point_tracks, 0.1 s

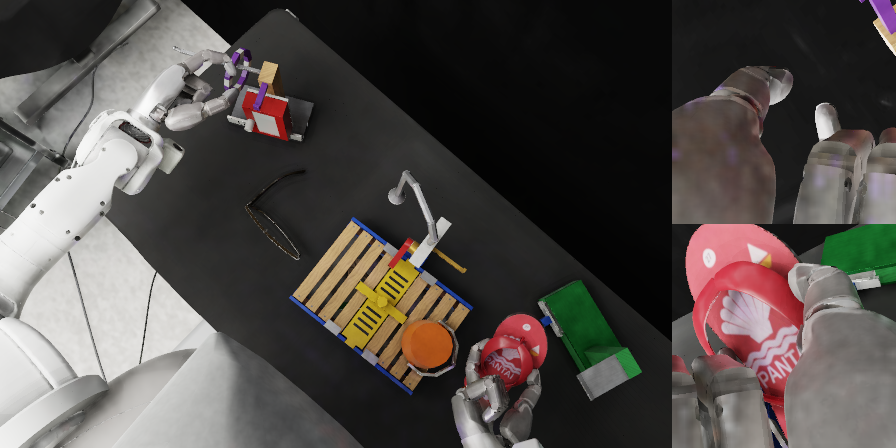R 283 217 792, 62 -75 21, 76 52 -39, 59, tips -48 -67 199, -51 -147 198, -19 -80 96, 0 -82 92, 20 -87 81. L -167 -229 811, 97 -10 20, -15 -95 26, 26, tips -42 83 195, -40 115 196, -17 78 100, 1 80 93, 21 83 84. Camera 998, 0 -21 -98
0: (472.2, 425.3, 0.766)
1: (493.0, 346.3, 0.807)
2: (538.2, 377.7, 0.776)
3: (-0.048, -0.067, 0.199)
4: (-0.051, -0.147, 0.198)
5: (-0.019, -0.080, 0.096)
6: (0.000, -0.082, 0.092)
7: (0.020, -0.087, 0.081)
10: (155.0, 85.6, 0.787)
11: (231.3, 70.1, 0.817)
12: (234.0, 95.1, 0.805)
13: (-0.042, 0.083, 0.195)
14: (-0.040, 0.115, 0.196)
15: (-0.017, 0.078, 0.100)
16: (0.001, 0.080, 0.093)
17: (0.021, 0.083, 0.084)

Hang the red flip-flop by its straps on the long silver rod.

0: (470.4, 422.3, 0.766)
1: (496.9, 345.9, 0.799)
2: (534.5, 373.0, 0.772)
4: (-0.052, -0.148, 0.198)
10: (161.1, 86.2, 0.782)
11: (238.5, 73.4, 0.814)
12: (240.2, 100.0, 0.801)
13: (-0.042, 0.084, 0.195)
